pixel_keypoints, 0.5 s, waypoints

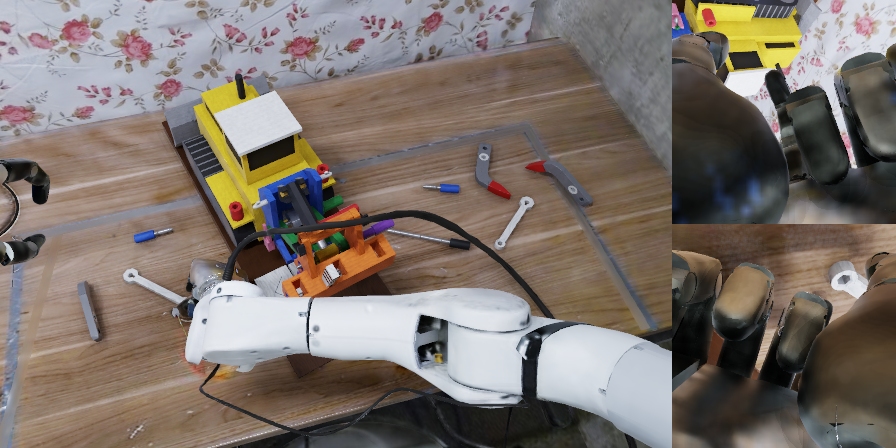R -256 128 967, -71 28 65, -31 69 -65, 35, tips 50 -131 244, 52 -177 243, 48 -134 149, 70 -130 139, 78 -143 115. L -317 -5 602, 19 20 96, -11 -97 22, 32, tips -26 136 239, -27 177 240, -7 147 143, 14 148 139, 24 161 123. Camera 893, 0 -56 -83

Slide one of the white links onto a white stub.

R391596513358596512341638509t500500500i500500500r500500500 L122451500203461499202526501t500499500i500500500m500500500
